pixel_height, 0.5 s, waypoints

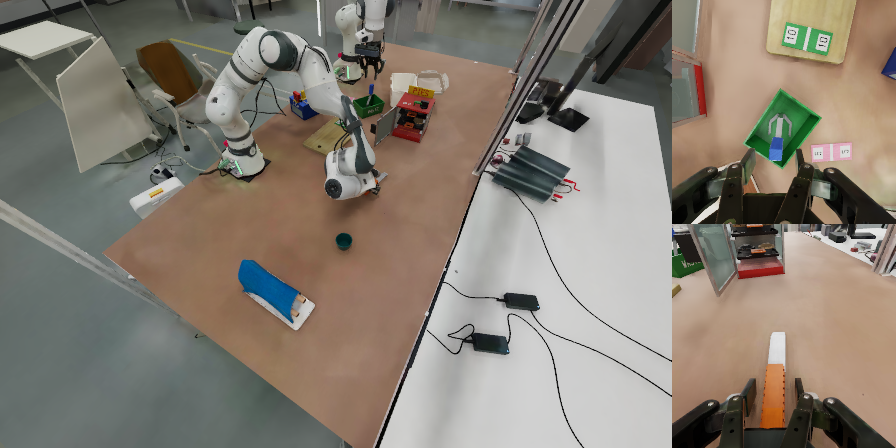R 154 868 844, 51 59 63, 77 0 -63, 48. L 176 683 1457, 0 100 1, -89 0 45, 50. Camera 891, -1 81 58, 100 2 0

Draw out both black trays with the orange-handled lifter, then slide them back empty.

R373184022 L372075213500511500501
